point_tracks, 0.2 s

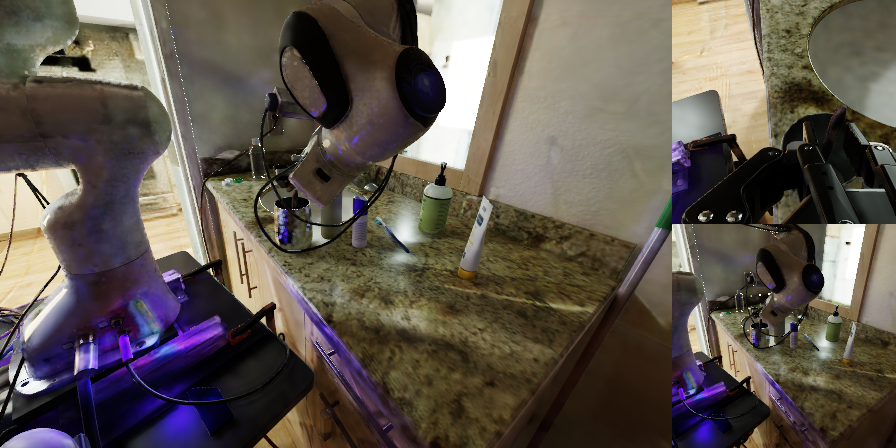R -82 -78 546, -47 14 87, 87 -7 48, 27. Camera 327, 2 -90 -44
0: (320.8, 166.3, 0.442)
1: (285.2, 185.8, 0.535)
2: (306.8, 185.8, 0.558)

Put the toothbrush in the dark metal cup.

0: (337.1, 125.4, 0.403)
1: (299.9, 170.0, 0.492)
2: (323.1, 171.2, 0.512)
